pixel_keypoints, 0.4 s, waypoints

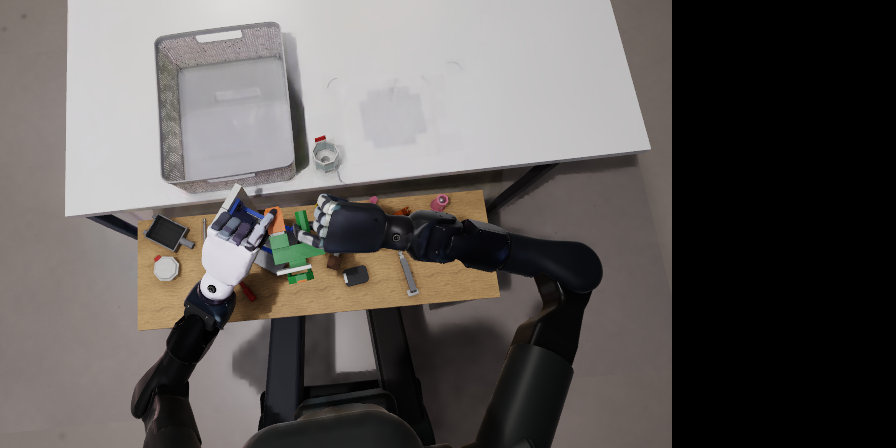R -56 4 770, -79 16 60, -58 13 -80, 17, tips -54 93 159, -59 132 171, -48 91 112, -66 101 104, -85 106 97. L -97 -12 762, 60 -77 22, 10 -19 -98, 26, tips -5 95 163, -6 148 169, 13 109 112, 26 107 111, 47 108 113. Camera 1061, -1 -22 -97

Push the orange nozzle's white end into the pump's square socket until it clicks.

R527482501470500492461502510t500500500i500499500m500500500 L390586499440493517440497483t500500500i500500500
